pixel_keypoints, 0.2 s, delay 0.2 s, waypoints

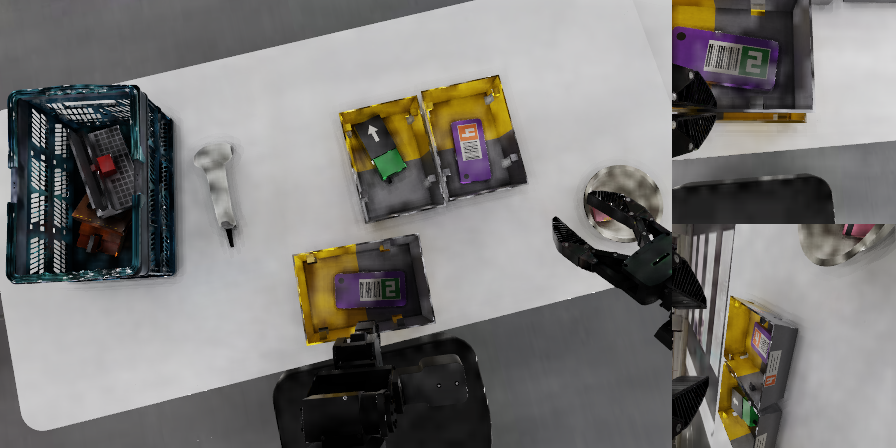R 356 -18 688, -45 -58 68, -82 57 -5, 58. L 55 174 728, 18 -11 98, 17 98 8, 3. Camera 853, -1 -12 -99

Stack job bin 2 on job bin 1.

R809558500759459500715505500 L526708516537672513534654514
